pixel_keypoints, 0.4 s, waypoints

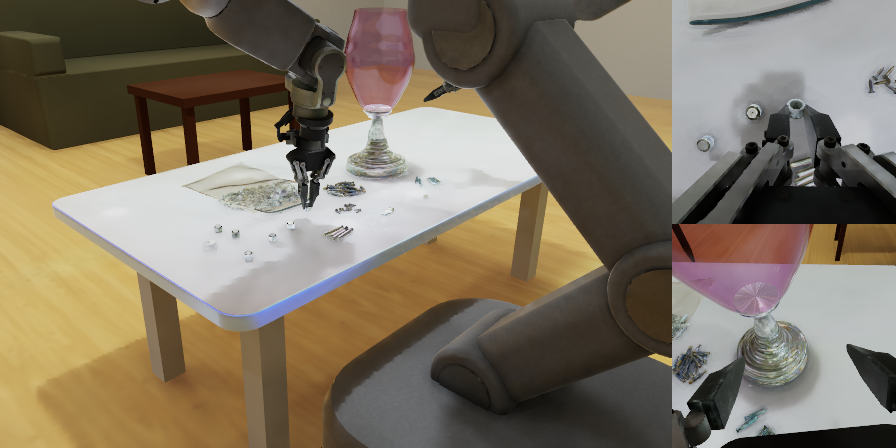R 230 -304 1365, -71 35 61, 50 -36 79, 88. L -56 -39 1128, -9 84 54, 88 -19 44, 14. Camera 452, 0 -92 -40

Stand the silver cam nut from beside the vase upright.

L479422448482477480472477492
